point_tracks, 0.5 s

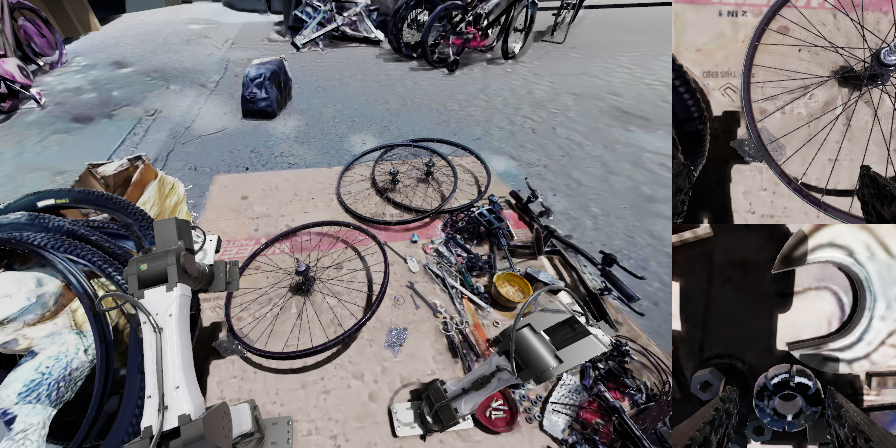R 562 396 811, -2 57 82, 94 -26 21, 52. L -288 136 669, -3 26 96, 99 -10 5, 94. Camera 894, -2 -69 -72
0: (555.0, 351.1, 0.712)
1: (517.7, 363.4, 0.803)
2: (537.2, 354.6, 0.818)
10: (193.8, 276.4, 0.553)
11: (241.0, 277.7, 0.672)
12: (193.2, 282.8, 0.666)

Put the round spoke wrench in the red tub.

0: (553.7, 352.4, 0.719)
1: (516.9, 364.5, 0.810)
2: (535.2, 356.3, 0.824)
10: (193.8, 276.4, 0.553)
11: (241.0, 277.7, 0.672)
12: (193.1, 282.8, 0.666)
